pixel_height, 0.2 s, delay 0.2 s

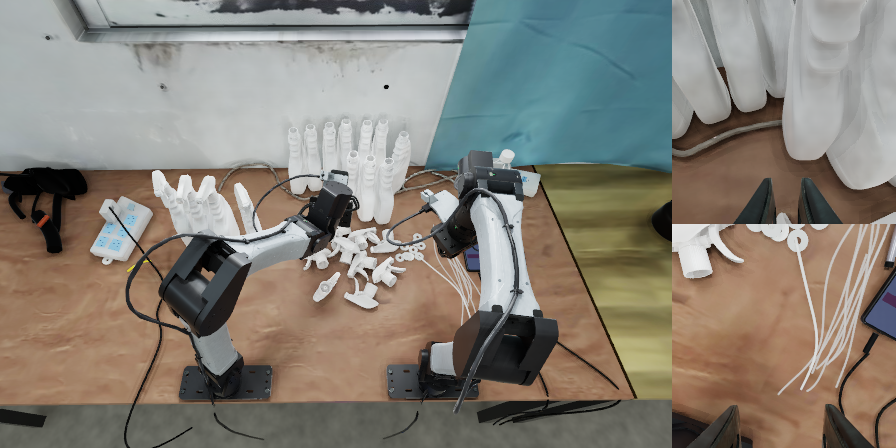R 249 685 388, 1 99 11, 87 -6 49, 40. L 5 753 567, 16 52 84, 98 -1 -18, 13. Camera 899, 1 84 55, 100 -1 0

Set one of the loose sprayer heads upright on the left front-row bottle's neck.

R450247215500500500499 L341193224510492499524
